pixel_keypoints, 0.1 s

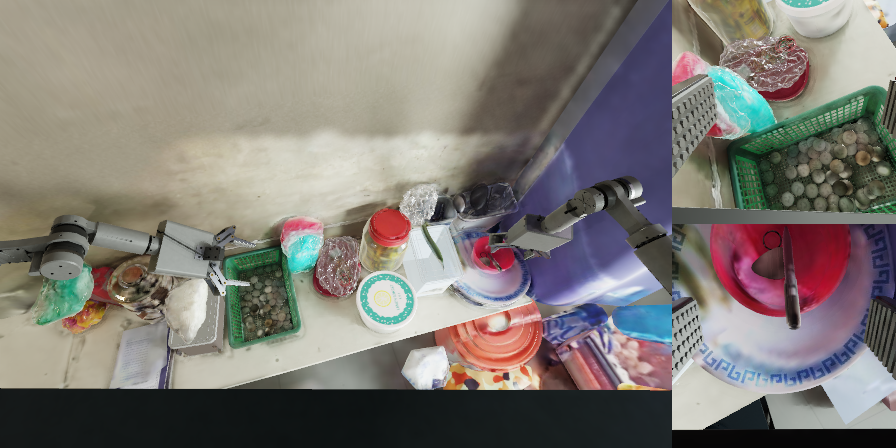R 473 78 875, 6 37 93, 97 21 -15, 78. L -196 93 723, 68 26 69, -6 95 -30, 79. Base. Head 0 54. Camera 943, 1 -58 -82

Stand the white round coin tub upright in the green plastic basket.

R695520495652536496692549495 L363545500411596499417527501 B500500500 E500500
